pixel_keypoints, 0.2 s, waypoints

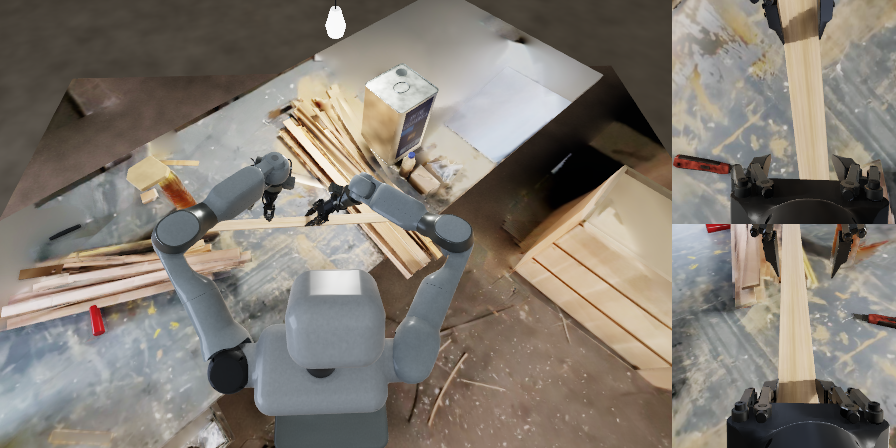R -117 -14 1314, -69 38 62, -6 -88 48, 43. L -252 -45 1269, -18 44 88, -5 89 -45, 71. Camera 1325, -1 -47 -88

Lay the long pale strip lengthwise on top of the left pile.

R488476501468498509468492493 L436462496436505492438471498
